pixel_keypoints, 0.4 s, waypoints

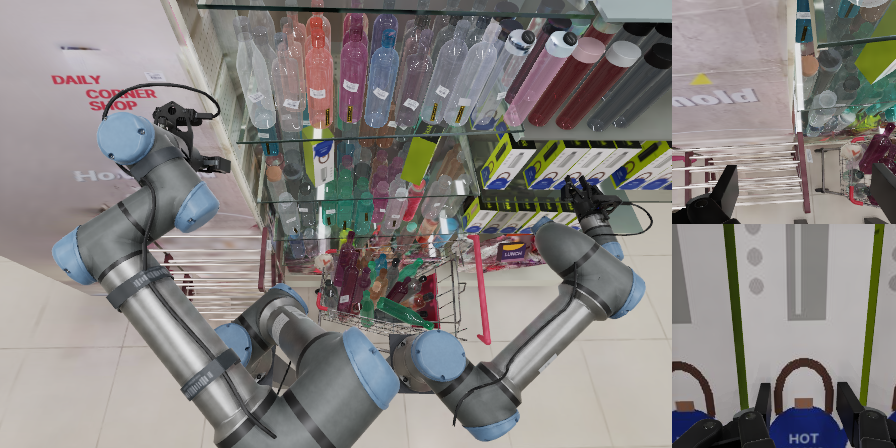R 850 -160 1221, 1 -86 51, 100 2 1, 46. L -308 -130 805, 0 -2 100, 100 4 0, 88. Camera 1081, 1 -46 -89

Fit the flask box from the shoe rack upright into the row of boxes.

R751477492724435492754435492
